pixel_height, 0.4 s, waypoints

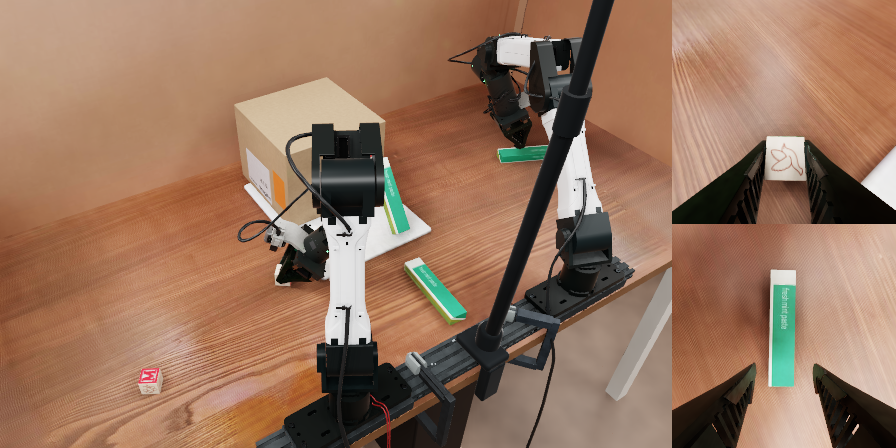R 434 778 1223, 42 90 4, 14 -2 -99, 60. L -106 821 809, -69 72 6, 10 2 99, 31. Camera 844, 0 65 76, 100 1 0

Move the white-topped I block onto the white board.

R516137067500500500520 L283272024501500501539
